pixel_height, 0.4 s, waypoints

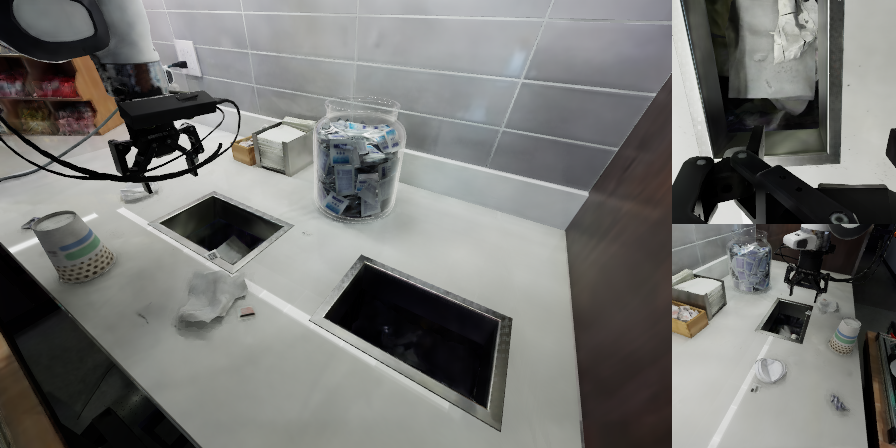R -324 277 493, -1 100 1, -60 0 -80, 88. Camera 399, 2 60 80, 100 -3 0

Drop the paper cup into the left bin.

R073198141499544500499
